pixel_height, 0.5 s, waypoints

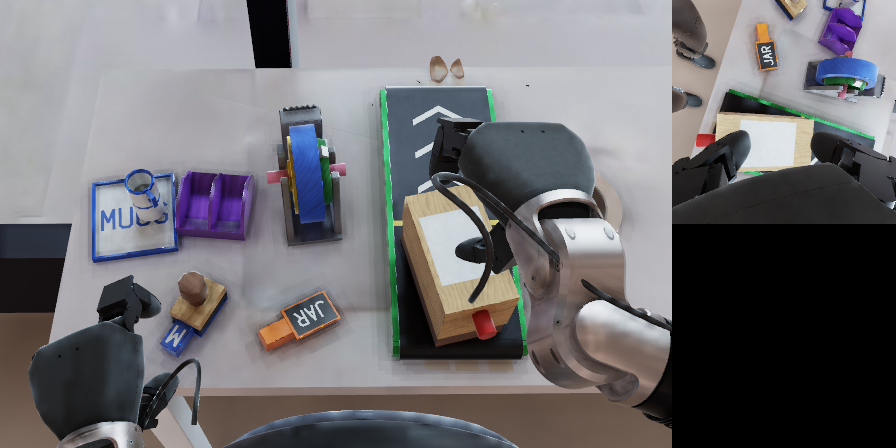R 96 511 314, -33 92 19, -30 -30 91, 49, tips -13 46 129, -15 104 126, -47 34 57. L -155 621 244, 43 72 54, -21 -50 84, 50, tips 29 47 121, 31 106 127, 51 33 44. Camera 694, 0 86 51, 100 0 0

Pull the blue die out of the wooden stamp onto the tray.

R461203186502502500506t500500500i500500500 L152353050476437459506t500500500i500499500
